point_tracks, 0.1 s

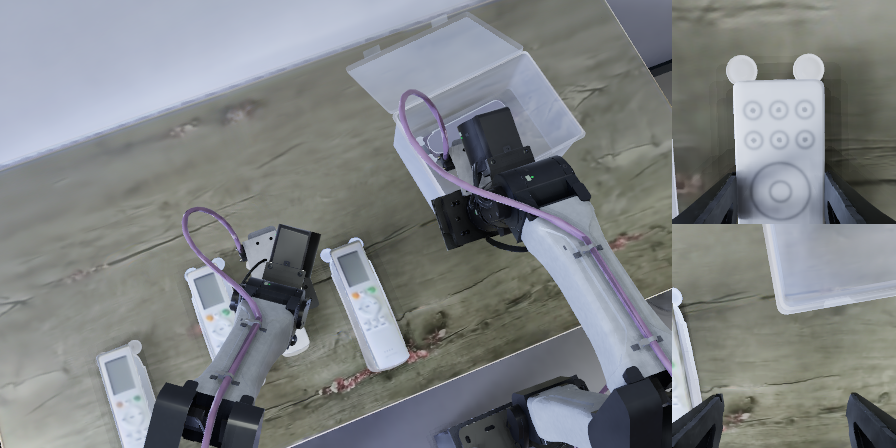R 182 -10 930, -7 9 99, 95 -30 10, 64. L -92 103 1040, -13 1 99, 93 -34 13, 42. Camera 1047, 0 -32 -95
0: (496.4, 205.9, 0.811)
1: (440.7, 225.6, 0.926)
2: (498.1, 207.1, 0.934)
10: (279.4, 299.6, 0.921)
11: (294.6, 284.4, 1.044)
12: (256.2, 298.8, 1.036)

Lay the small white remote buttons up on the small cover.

0: (496.5, 206.0, 0.811)
1: (440.3, 225.8, 0.926)
2: (498.5, 207.0, 0.934)
10: (278.8, 297.9, 0.909)
11: (301.5, 279.9, 1.034)
12: (248.2, 299.8, 1.023)
